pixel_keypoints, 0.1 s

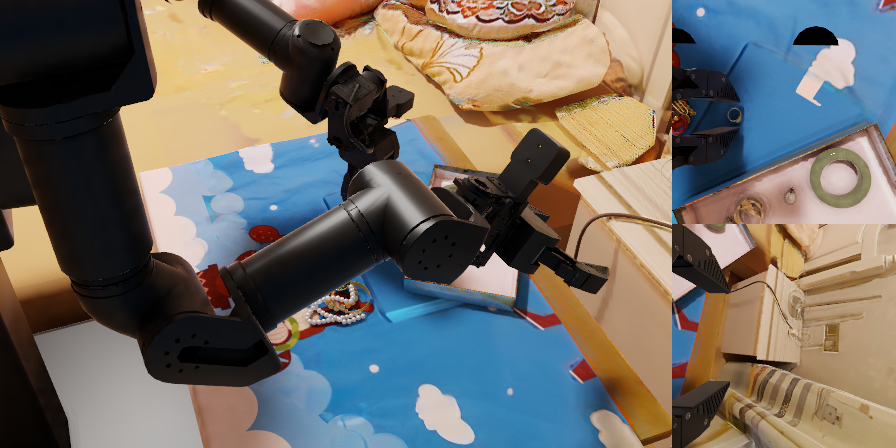R 323 35 1037, 71 15 69, 49 60 -63, 108. L 52 -13 1316, 0 74 67, 76 43 -48, 34. Camera 904, 0 -74 -67

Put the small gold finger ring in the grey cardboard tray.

L531410503544505502516482504
